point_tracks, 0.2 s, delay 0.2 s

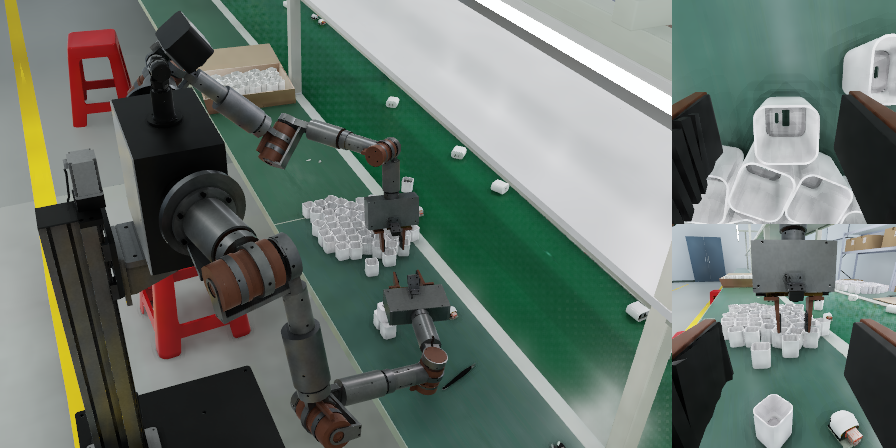R 176 134 1917, -14 -56 82, 99 -8 12, 50. L 157 59 2164, 4 93 37, -98 11 -17, 48. Camera 1342, 0 -83 -56
0: (417.7, 309.3, 1.819)
1: (392.9, 279.3, 1.913)
2: (420.5, 276.8, 1.921)
10: (391.5, 205.0, 2.120)
11: (380.5, 246.5, 2.159)
12: (403.8, 243.7, 2.170)

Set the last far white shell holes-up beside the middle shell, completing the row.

0: (417.6, 309.4, 1.819)
1: (392.8, 279.4, 1.913)
2: (420.4, 276.9, 1.921)
10: (390.5, 212.1, 2.131)
11: (379.7, 253.2, 2.170)
12: (402.7, 250.3, 2.181)
